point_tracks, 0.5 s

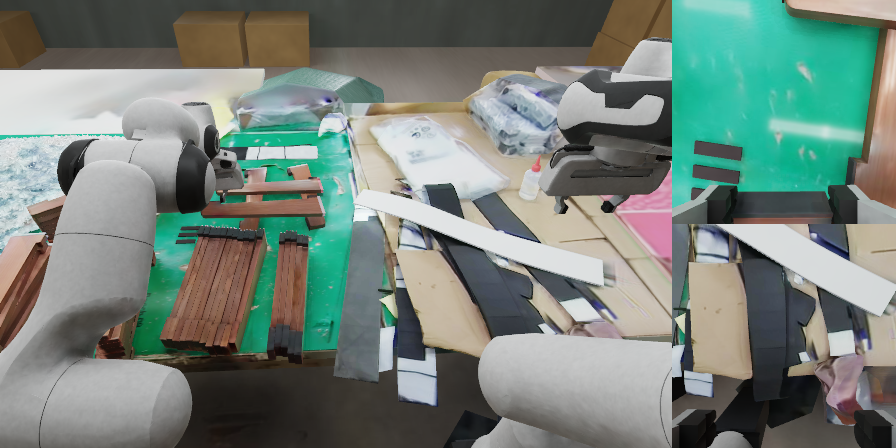R 458 -31 716, -3 78 63, 100 -2 7, 78. L -372 -73 1161, -3 84 54, 98 -8 18, 52. Camera 800, 1 -76 -65
0: (616.5, 148.1, 0.640)
1: (559.8, 207.4, 0.712)
2: (610.4, 206.4, 0.719)
10: (205.0, 162.3, 1.096)
11: (223.6, 198.7, 1.168)
12: (198.5, 200.4, 1.155)

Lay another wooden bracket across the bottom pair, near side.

0: (616.6, 148.1, 0.640)
1: (559.8, 207.5, 0.712)
2: (610.4, 206.4, 0.719)
10: (208.2, 174.1, 1.143)
11: (225.9, 208.1, 1.213)
12: (205.5, 210.1, 1.205)
